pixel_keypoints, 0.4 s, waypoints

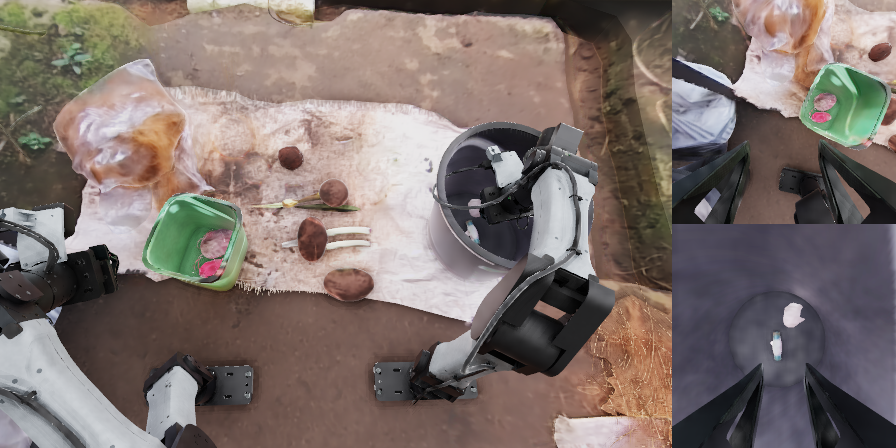R 321 -29 799, -3 17 98, 98 -20 7, 43. L -376 64 591, -14 -13 98, 97 -21 11, 73. Camera 850, 2 -35 -94

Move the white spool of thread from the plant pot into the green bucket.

R679481531636497527661489528 L204600497284558497223578501
